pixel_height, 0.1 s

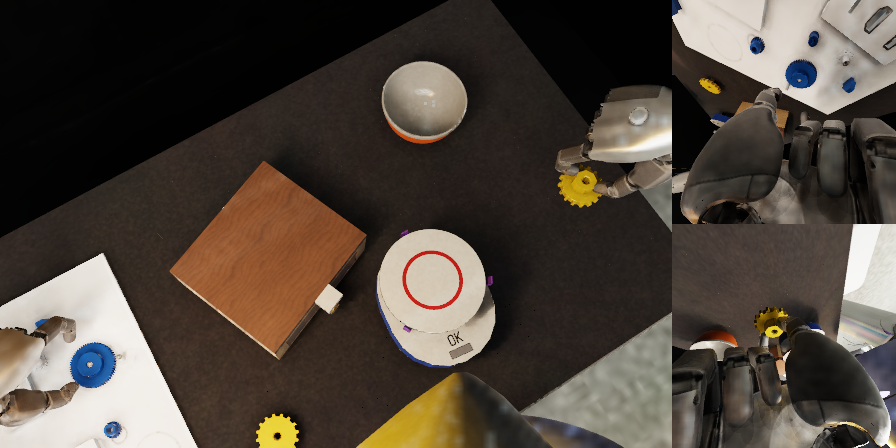R 321 803 311, -6 99 -8, 77 -1 -64, 25, tips -43 -77 194, -40 -111 198, -22 -78 99, -2 -81 93, 16 -87 81. L -343 863 84, 20 98 4, -18 0 98, 50, tips -49 67 193, -47 130 199, -20 79 100, 0 81 94, 18 85 83. Camera 955, 0 95 30, 100 0 0

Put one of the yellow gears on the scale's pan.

R587179152500500500475i500500500m500500500l500500500 L073366065500500500502t500501500i500500500
